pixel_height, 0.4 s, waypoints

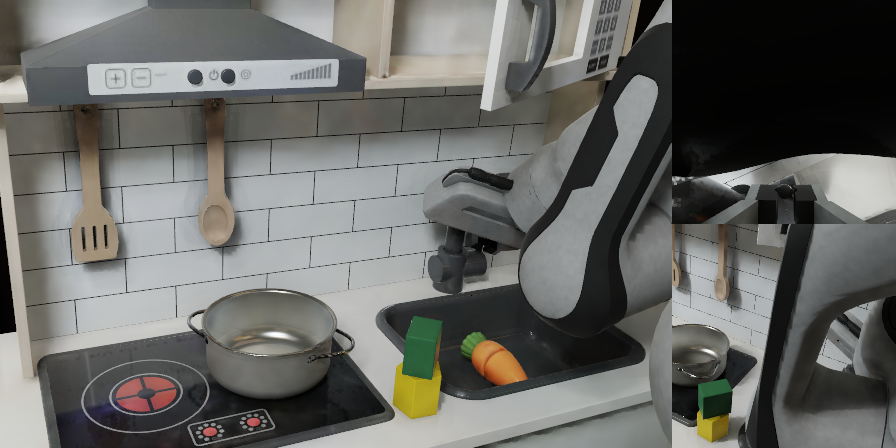R 189 342 799, -32 69 65, 94 31 12, 9. Camera 460, 2 38 92, 100 -6 0

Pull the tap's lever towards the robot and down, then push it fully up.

R497257108498498495497
